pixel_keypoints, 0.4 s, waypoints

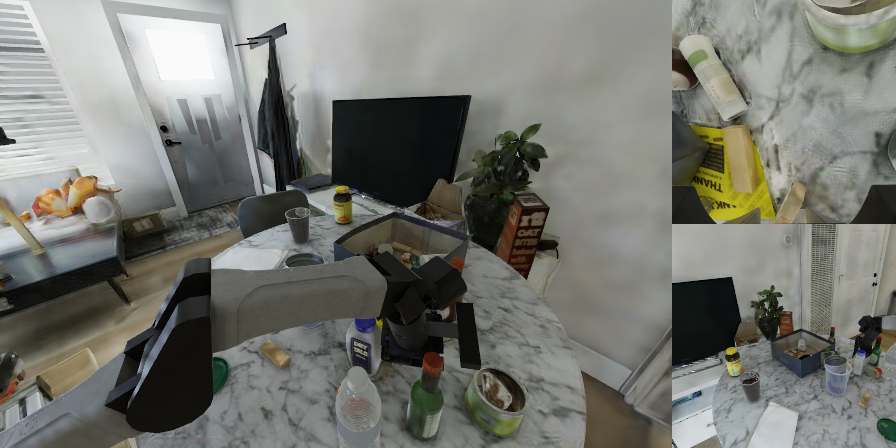R 114 247 505, 31 67 67, -21 74 -64, 38. Camera 511, -5 -89 -45

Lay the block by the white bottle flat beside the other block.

R544656542556667535554712538
